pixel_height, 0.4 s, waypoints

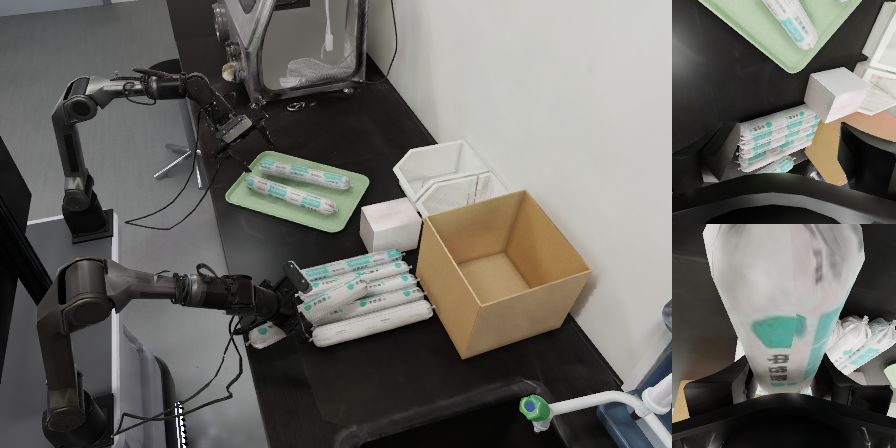R -73 944 671, 47 80 38, -55 -7 83, 40. L -191 803 1059, 59 79 -19, 79 -49 37, 76. Camera 1039, 0 70 71, 100 0 0

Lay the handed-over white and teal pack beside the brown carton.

R325338106500527479487 L260166192494490517499
